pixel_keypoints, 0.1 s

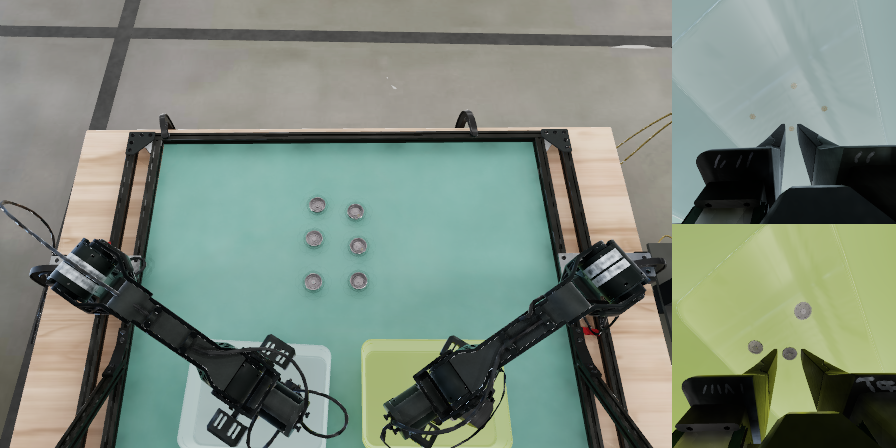R 178 312 955, 4 39 92, -54 78 -31, 27. L -145 311 960, -1 40 92, -53 78 -35, 14. Camera 1017, -1 -41 -91

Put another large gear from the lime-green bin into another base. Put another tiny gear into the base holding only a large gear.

R605743505602738504591768506 L413740506418761507426741505
